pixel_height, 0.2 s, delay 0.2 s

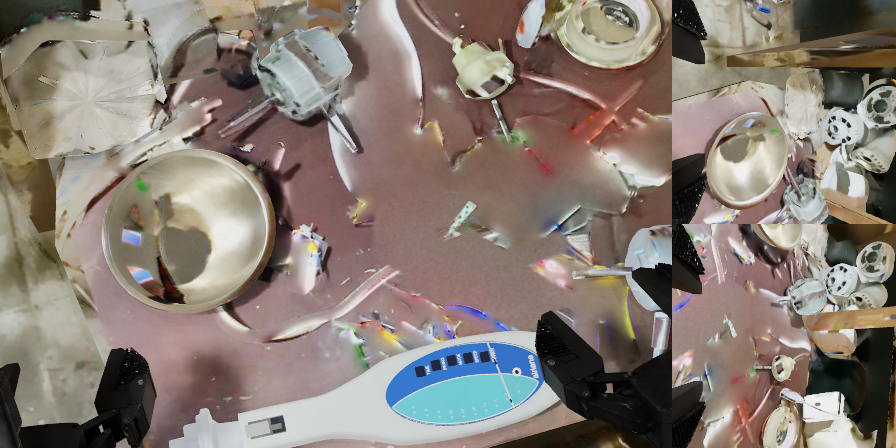R 210 767 213, -34 59 73, 90 -1 43, 76. L -223 781 162, -7 63 78, 99 -6 13, 77. Camera 941, 0 94 33, 100 0 0

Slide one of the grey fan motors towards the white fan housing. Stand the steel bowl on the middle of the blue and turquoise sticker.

R538249172495496497487 L062334152492499490487
